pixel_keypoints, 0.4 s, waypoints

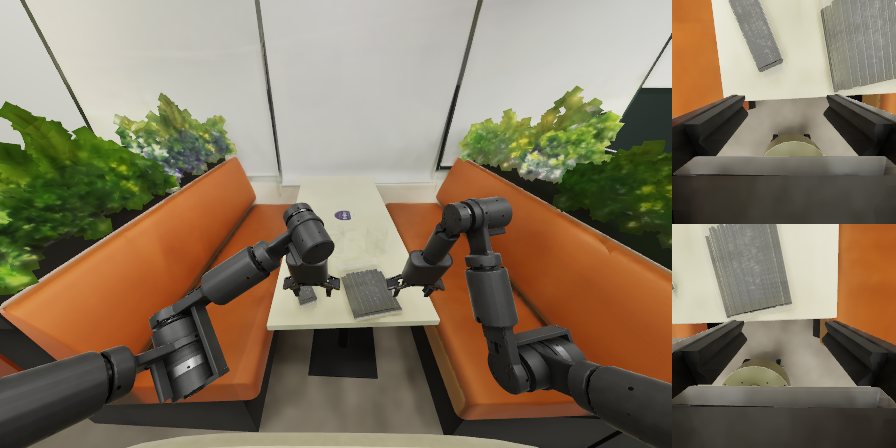R 219 208 682, -1 65 76, 100 1 0, 78. L -67 208 685, 0 65 76, 100 0 -1, 78. Base. Camera 703, 0 -85 -53

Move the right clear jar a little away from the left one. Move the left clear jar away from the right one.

R584575500557604500589604500 L474574500 B520499501
